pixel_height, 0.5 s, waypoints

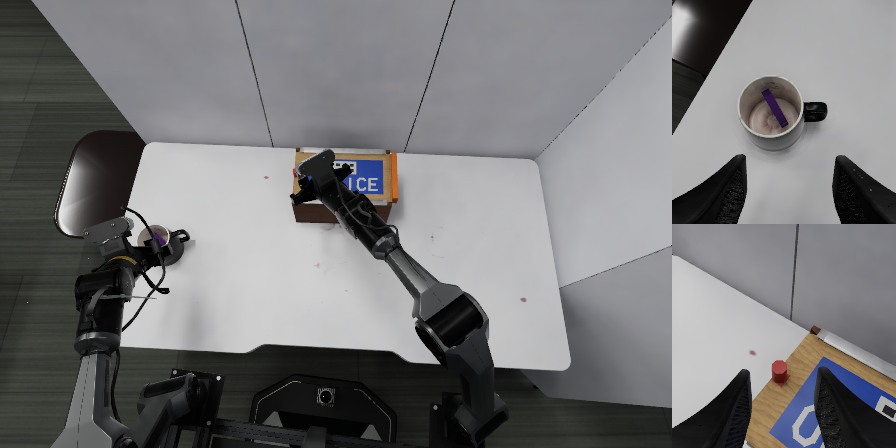R -66 768 442, -48 50 72, 83 1 56, 35. L -407 769 251, -21 81 55, 94 0 35, 49. Camera 996, 0 93 38, 100 0 0

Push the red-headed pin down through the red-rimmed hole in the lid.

done
